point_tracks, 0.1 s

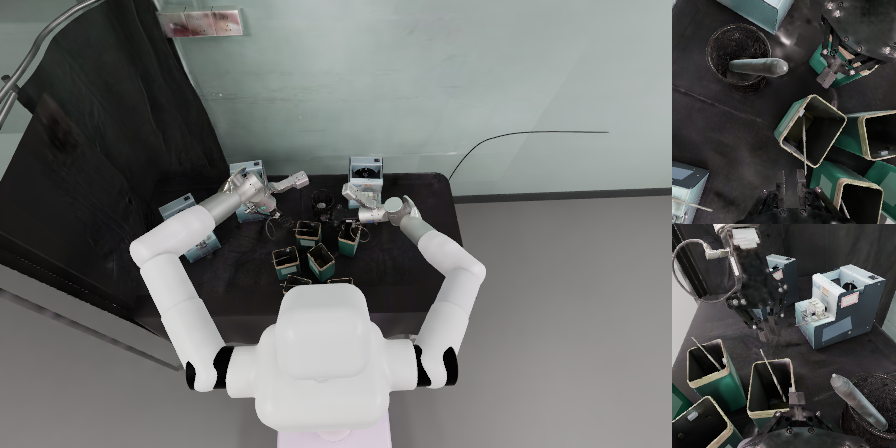R -41 -21 1335, -93 7 37, 15 -83 54, 0. L -162 -11 1321, 37 36 86, 49 70 -51, 13. Camera 1319, 1 -48 -88
0: (357.0, 215.2, 1.291)
1: (323.8, 220.2, 1.330)
2: (324.8, 215.5, 1.340)
10: (271.1, 206.8, 1.218)
11: (291.1, 224.3, 1.312)
12: (286.9, 217.5, 1.329)

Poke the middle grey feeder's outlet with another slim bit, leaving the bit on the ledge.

10: (273.6, 207.0, 1.218)
11: (292.8, 225.6, 1.311)
12: (288.9, 218.7, 1.329)
